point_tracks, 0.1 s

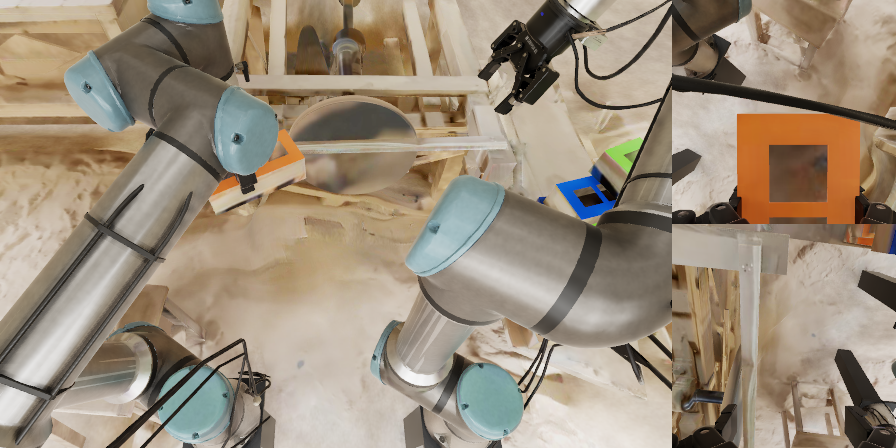R 277 -232 712, -44 53 73, 12 84 -54, 87. L -172 -89 701, 0 53 85, -49 -74 46, 78. Camera 937, 0 -54 -84
0: (544.9, 37.3, 0.624)
1: (480.4, 76.4, 0.740)
2: (500.0, 115.8, 0.683)
10: (223.0, 123.5, 0.600)
11: (229.3, 155.9, 0.724)
12: (250.2, 193.4, 0.679)

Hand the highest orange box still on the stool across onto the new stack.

0: (485.0, 44.2, 0.616)
1: (425.7, 82.7, 0.728)
2: (444.2, 123.2, 0.670)
10: (293.9, 98.4, 0.609)
11: (294.2, 136.7, 0.731)
12: (306.0, 168.4, 0.690)
